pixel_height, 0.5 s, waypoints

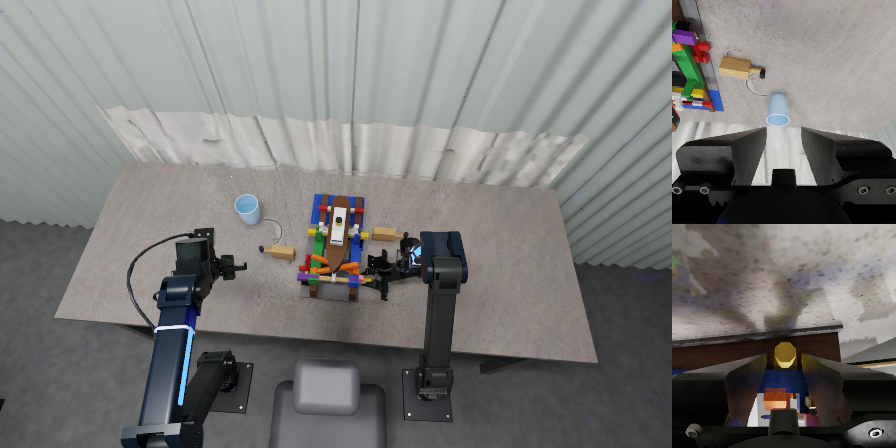R 94 1136 404, -79 61 1, -9 -10 -99, 35. L -301 861 348, -6 82 57, -100 -1 -9, 35. Camera 1173, 0 88 47, 100 0 0

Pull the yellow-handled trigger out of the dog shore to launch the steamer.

R365280034500501500465 L218264312500500500501
